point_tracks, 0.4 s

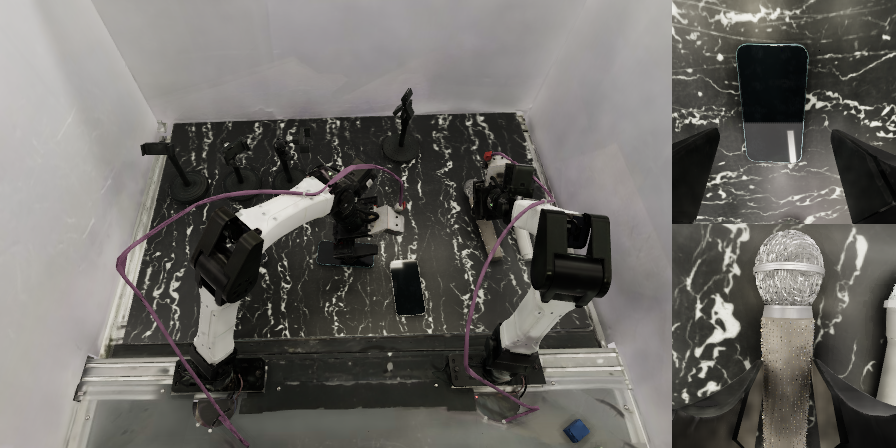R 390 -43 1091, -6 -22 97, 99 -13 4, 39. L 40 43 991, 40 49 77, -8 86 -50, 90. Camera 962, -2 -51 -86
0: (502.5, 216.8, 0.974)
1: (471.1, 209.3, 1.090)
2: (492.6, 206.5, 1.092)
10: (332.6, 216.8, 0.898)
11: (351.2, 262.4, 0.963)
12: (353.9, 222.3, 1.018)

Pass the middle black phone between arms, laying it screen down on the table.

0: (504.8, 214.4, 0.960)
1: (468.4, 208.6, 1.076)
2: (498.6, 204.7, 1.079)
10: (334.2, 223.8, 0.935)
11: (351.9, 267.2, 1.000)
12: (354.0, 228.2, 1.056)
